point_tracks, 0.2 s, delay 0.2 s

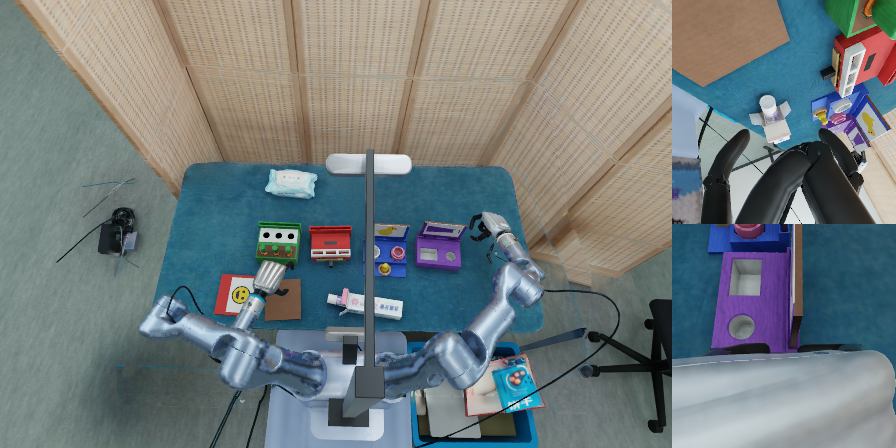R 479 30 1381, -65 30 69, 9 -88 47, 23, tips -7 98 112, -25 117 140, -25 80 84, -39 82 69, -57 80 62. L -156 182 1288, 71 27 65, 24 -96 14, 63, tips 33 84 127, 56 135 144, 46 80 85, 53 84 62, 67 80 48. Camera 1366, 0 -47 -88
0: (504.0, 221.9, 1.298)
1: (472.1, 237.8, 1.371)
2: (471.2, 227.0, 1.391)
3: (-0.007, 0.098, 0.112)
4: (-0.025, 0.117, 0.140)
5: (-0.025, 0.080, 0.084)
6: (-0.039, 0.082, 0.069)
7: (-0.057, 0.080, 0.062)
10: (258.0, 272.3, 1.210)
11: (292.0, 266.9, 1.293)
12: (285.4, 291.6, 1.282)
13: (0.033, 0.084, 0.127)
14: (0.056, 0.135, 0.144)
15: (0.046, 0.080, 0.085)
16: (0.053, 0.084, 0.062)
17: (0.067, 0.080, 0.048)

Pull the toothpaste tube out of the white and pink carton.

0: (506.4, 236.4, 1.272)
1: (473.7, 253.5, 1.342)
2: (472.6, 238.0, 1.369)
3: (-0.008, 0.096, 0.116)
4: (-0.025, 0.121, 0.141)
10: (273.8, 276.0, 1.247)
11: (307.2, 273.8, 1.324)
12: (301.2, 297.6, 1.302)
13: (0.032, 0.084, 0.127)
